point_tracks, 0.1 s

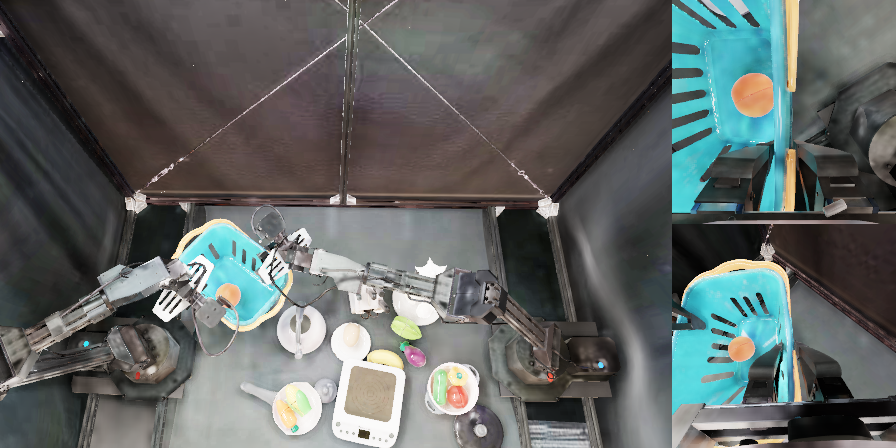R -174 68 1159, -65 -6 76, 62 -63 47, 15. L -321 161 1110, 5 33 94, -60 76 -23, 16. Camera 1242, 2 -43 -90
0: (292.3, 258.4, 1.068)
1: (258.2, 257.3, 1.151)
2: (268.3, 247.7, 1.167)
10: (177.6, 282.9, 0.997)
11: (191.0, 300.3, 1.106)
12: (201.6, 287.7, 1.115)

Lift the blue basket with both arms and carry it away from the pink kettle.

0: (292.5, 257.2, 1.056)
1: (259.7, 253.3, 1.141)
2: (265.4, 247.7, 1.151)
10: (177.3, 282.3, 0.994)
11: (193.7, 296.3, 1.106)
12: (199.6, 289.3, 1.110)
